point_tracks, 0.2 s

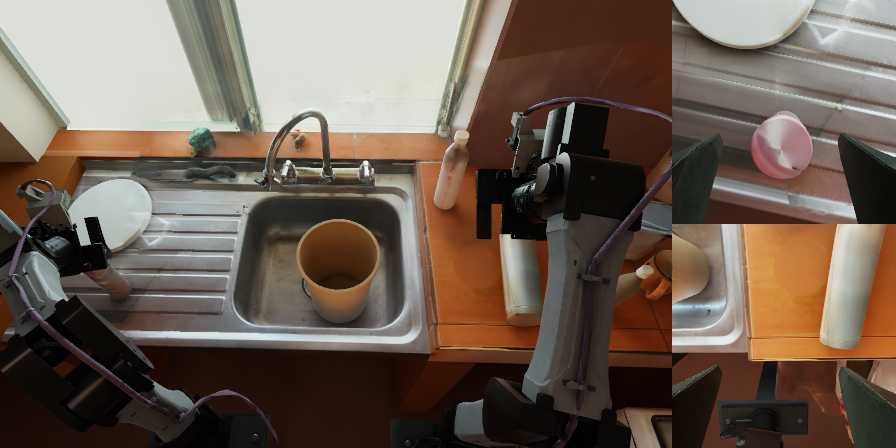R 274 11 644, 6 5 100, 100 3 -6, 87. L -510 65 822, -13 -21 97, 98 -15 10, 86. Camera 872, -2 -56 -83
0: (541.7, 228.0, 0.524)
1: (473.5, 230.1, 0.647)
2: (542.2, 231.9, 0.640)
10: (53.0, 275.6, 0.706)
11: (112.5, 251.9, 0.828)
12: (58.1, 260.0, 0.817)

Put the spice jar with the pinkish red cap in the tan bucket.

0: (541.7, 227.9, 0.524)
1: (473.5, 230.0, 0.647)
2: (542.2, 231.8, 0.640)
10: (59.7, 282.4, 0.720)
11: (117.9, 258.5, 0.842)
12: (64.5, 267.1, 0.832)
